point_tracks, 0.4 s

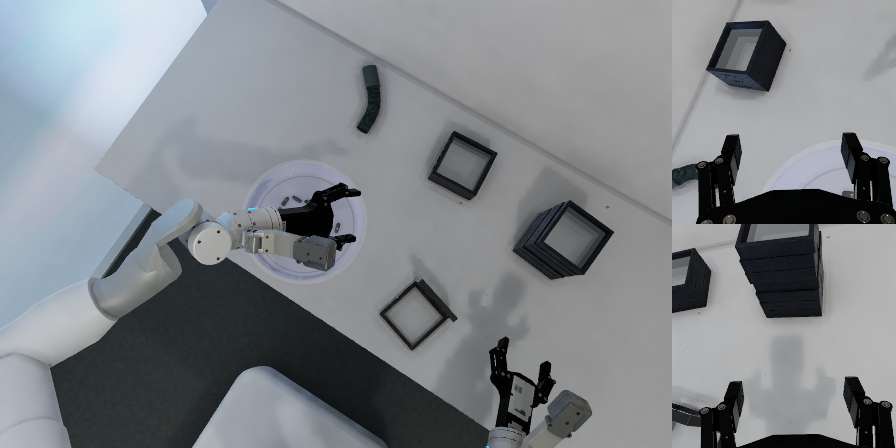R 300 211 991, 33 -70 64, 85 51 11, 72. L 24 -13 1025, 85 -11 52, -9 93 35, 72. Camera 1158, 0 -13 -99
0: (513.2, 424.8, 0.915)
1: (500.4, 342.6, 0.986)
2: (548.1, 370.7, 0.997)
10: (285.9, 224.1, 0.963)
11: (348.2, 241.9, 1.041)
12: (353.5, 189.2, 1.009)

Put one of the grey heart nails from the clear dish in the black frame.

0: (520.3, 425.9, 0.906)
1: (501.8, 349.3, 0.994)
2: (543.9, 382.3, 1.008)
10: (279.9, 215.1, 0.951)
11: (325.9, 240.8, 1.051)
12: (345.5, 192.1, 1.020)
